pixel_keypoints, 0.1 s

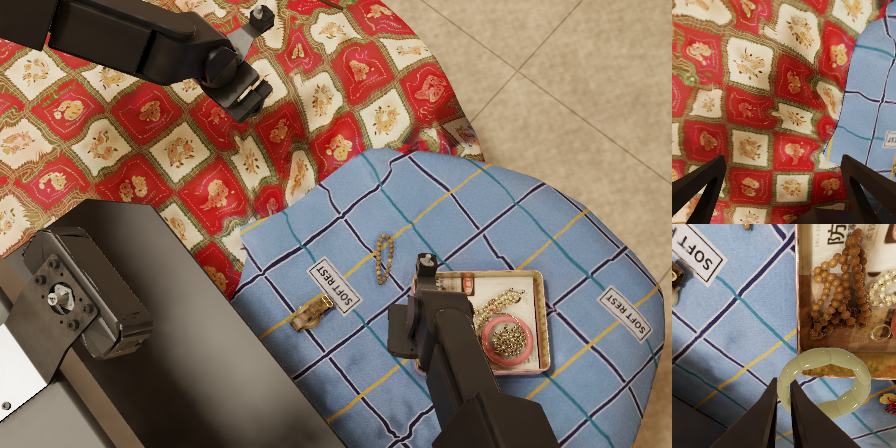R 111 173 1192, -11 36 92, 99 8 9, 10. L -148 -193 1202, 14 18 97, 73 65 -23, 89. Camera 1285, 0 -32 -95

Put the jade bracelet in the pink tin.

R657648507634678508647677507 L375255500426338500372266500
